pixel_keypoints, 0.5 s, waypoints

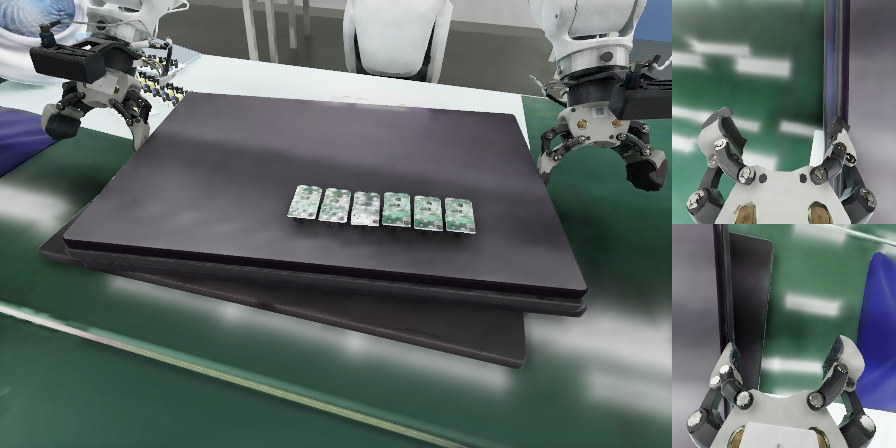R -339 -103 566, -21 98 4, -98 -21 1, 119. L 331 -37 515, 2 100 1, -99 2 17, 118. Camera 364, 1 -73 -68

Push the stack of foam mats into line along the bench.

R285272491321412491221384487 L750318507691457508811454508
